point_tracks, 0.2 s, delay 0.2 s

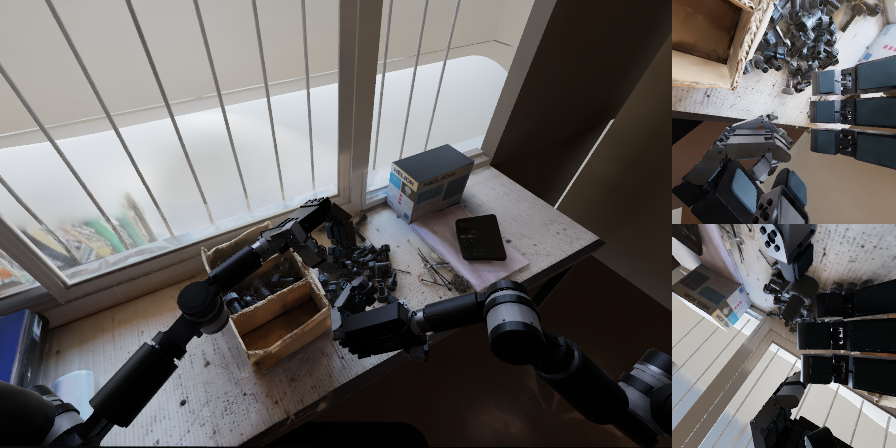R 100 171 737, 17 -59 79, 99 11 -13, 12, tips -113 -69 128, -102 -102 122, -64 -102 118, -43 -121 112. L 19 79 686, 56 81 20, 27 -40 87, 36, tips -112 67 130, -104 107 130, -80 126 130, -57 145 123. Base. Camera 779, 0 -71 -71
0: (375.9, 344.8, 0.643)
1: (372.7, 297.5, 0.739)
2: (386.5, 299.4, 0.735)
3: (-0.113, -0.069, 0.128)
4: (-0.102, -0.102, 0.122)
5: (-0.064, -0.102, 0.118)
6: (-0.043, -0.121, 0.112)
10: (312.6, 215.7, 0.663)
11: (347.8, 254.7, 0.711)
12: (341.3, 267.8, 0.662)
13: (-0.112, 0.067, 0.130)
14: (-0.104, 0.107, 0.130)
15: (-0.080, 0.126, 0.130)
16: (-0.057, 0.145, 0.123)
base: (0.000, 0.000, 0.000)

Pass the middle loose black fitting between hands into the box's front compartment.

0: (371.5, 347.1, 0.631)
1: (369.1, 298.9, 0.728)
2: (382.6, 299.1, 0.721)
6: (-0.043, -0.122, 0.112)
10: (319.0, 219.5, 0.666)
11: (353.6, 258.3, 0.713)
12: (347.9, 271.1, 0.665)
14: (-0.103, 0.106, 0.130)
base: (0.000, 0.000, 0.001)
